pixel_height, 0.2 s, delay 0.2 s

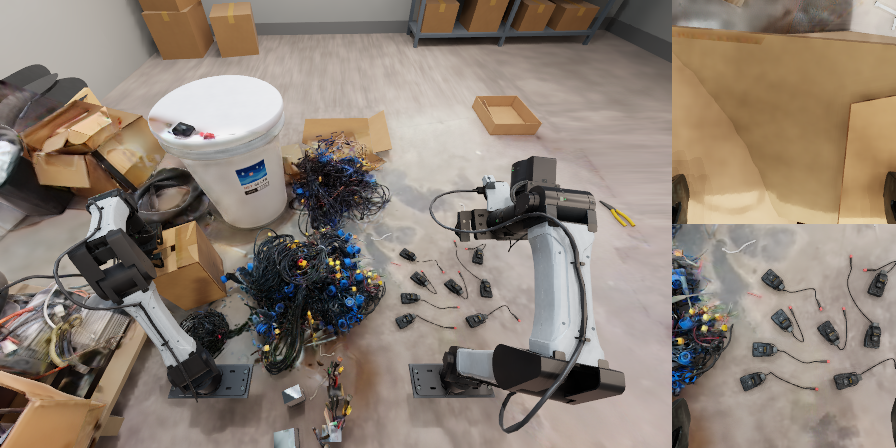R 340 511 387, 1 87 49, 100 -1 1, 98. L -596 732 465, -2 100 -1, -40 0 92, 95. Camera 1025, -1 78 62, 100 1 0

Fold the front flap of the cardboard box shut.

R479229514500500500501 L161252298502502498499
